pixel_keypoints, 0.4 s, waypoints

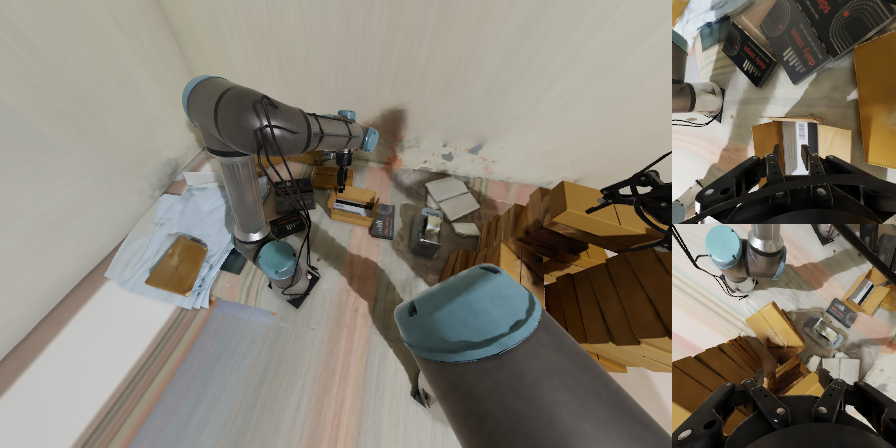R 569 11 391, 1 44 90, -38 -83 41, 87. L 28 -166 901, -5 88 48, 22 -46 86, 39. Camera 760, 0 -60 -80

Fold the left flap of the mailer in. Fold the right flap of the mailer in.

R871451492796541484751473493 L499405450503441462501447480
